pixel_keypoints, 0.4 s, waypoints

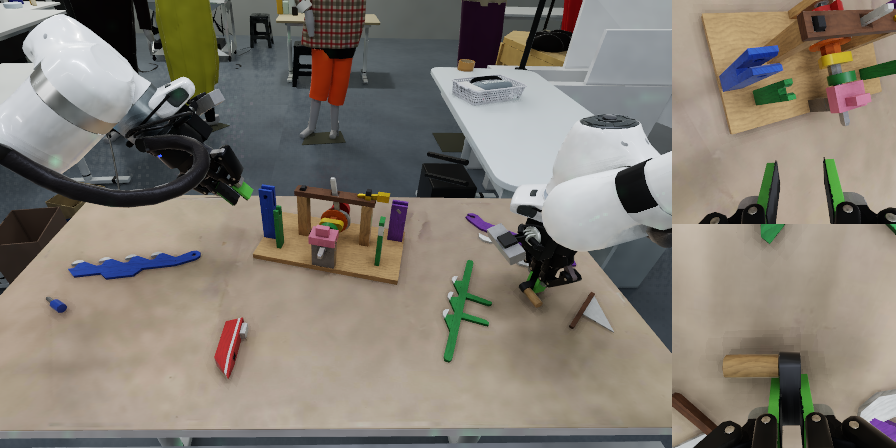R 395 117 738, 3 76 65, -26 -62 74, 14. L -179 -54 684, 59 55 59, 78 -22 -58, 36. Camera 557, 2 -79 -61

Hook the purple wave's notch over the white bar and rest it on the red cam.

R719525506701597513694586498 L349390500412450502395461498
